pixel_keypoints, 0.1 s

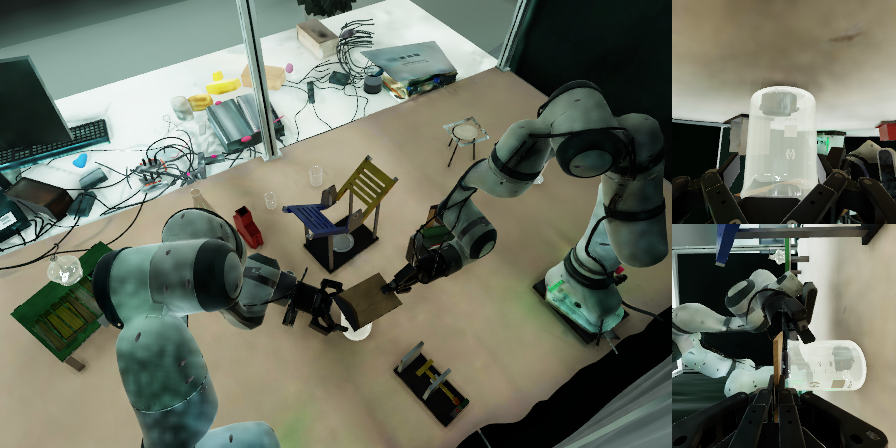R 136 180 1139, -89 37 -27, 1 61 80, 5. L 41 249 1151, 92 36 15, 21 -77 61, 88. Camera 1154, 0 -60 -80

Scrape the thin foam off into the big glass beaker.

R584574506548598508547603503 L481616511524612511517665513
